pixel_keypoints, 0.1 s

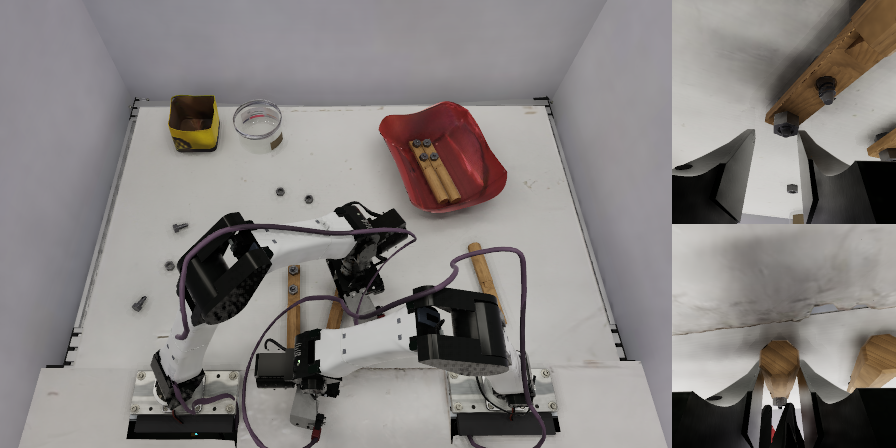R -14 243 961, 6 23 97, -98 -19 10, 27. L 28 100 1018, 2 47 88, -94 30 -14, 38. Camera 978, 0 -49 -87

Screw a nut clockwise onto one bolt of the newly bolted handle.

R489680501498681502489679499 L512534494496578492524564495
